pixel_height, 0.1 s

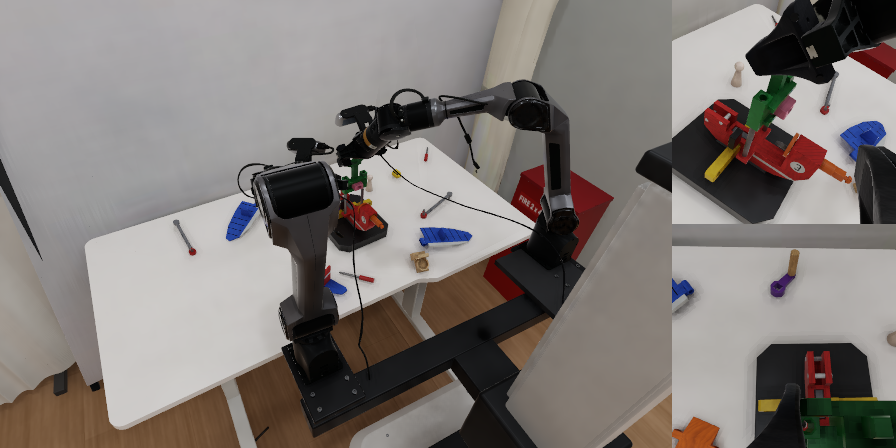R 45 592 893, -32 77 55, 87 0 49, 74. L -1 559 751, 57 43 70, 82 -27 -50, 0. Camera 840, 0 68 73, 100 0 0

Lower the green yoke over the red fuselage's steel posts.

R354157247501498500488 L336179282500500500500
